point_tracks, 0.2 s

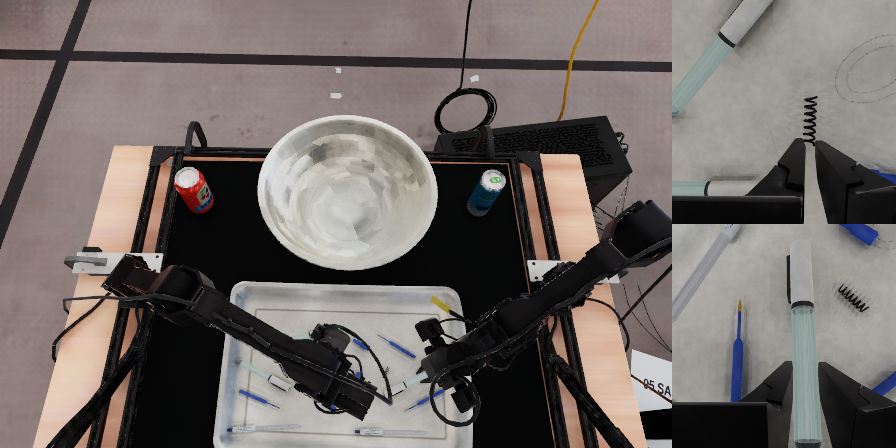R 175 308 948, -58 56 59, -41 -82 38, 13. L -38 292 931, -1 27 96, 84 52 -14, 5. Camera 1024, 0 -43 -90
0: (466.3, 352.4, 0.877)
1: (426.3, 384.2, 0.941)
2: (418.3, 368.6, 0.954)
10: (314.9, 373.0, 0.815)
11: (322.1, 374.3, 0.929)
12: (311.6, 367.2, 0.932)

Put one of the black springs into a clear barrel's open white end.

0: (466.3, 352.5, 0.877)
1: (424.7, 381.1, 0.944)
2: (419.9, 371.7, 0.952)
10: (312.1, 366.8, 0.807)
11: (318.0, 370.8, 0.919)
12: (310.9, 363.2, 0.923)
